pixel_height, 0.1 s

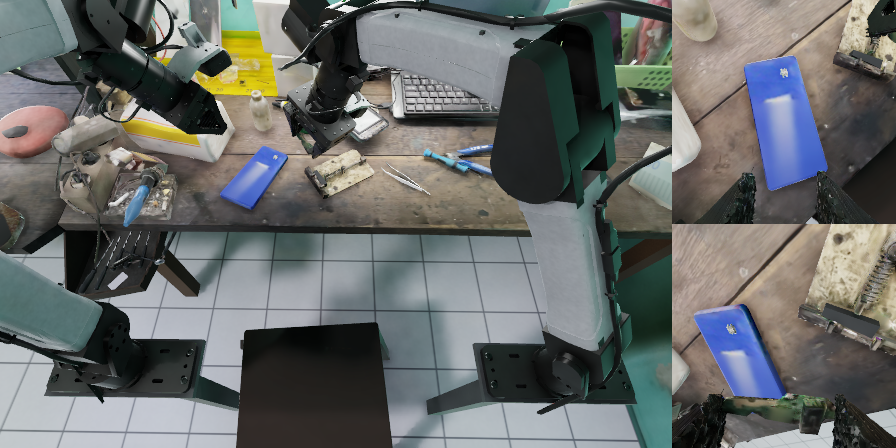R -53 466 445, -35 93 12, 65 33 -68, 54. L -200 412 433, 40 88 27, 74 -14 -66, 32. Camera 567, 0 86 51, 100 0 0

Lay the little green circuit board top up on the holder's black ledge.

R320160063487514474459 L196123156494482513499
